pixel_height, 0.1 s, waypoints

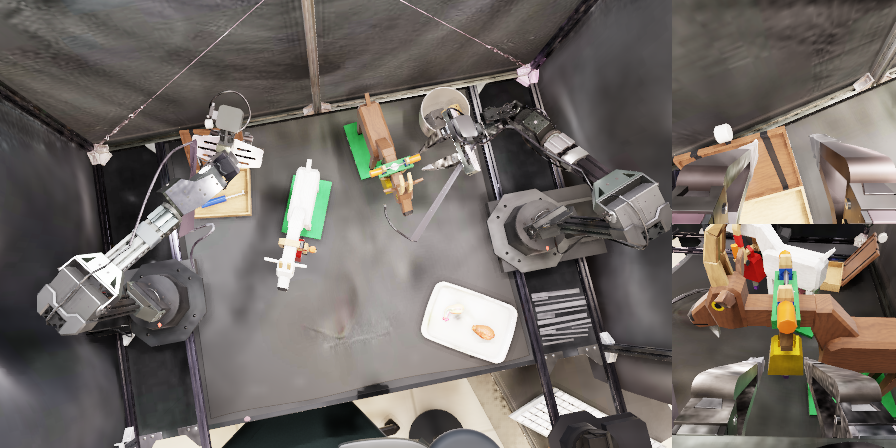R 208 1141 326, -82 49 -30, -34 2 94, 33. L -222 1138 383, 3 76 65, 97 13 -19, 41. Camera 1346, 1 99 15, 100 -1 0

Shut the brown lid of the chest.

R424159208500500500501 L227134192499492497502
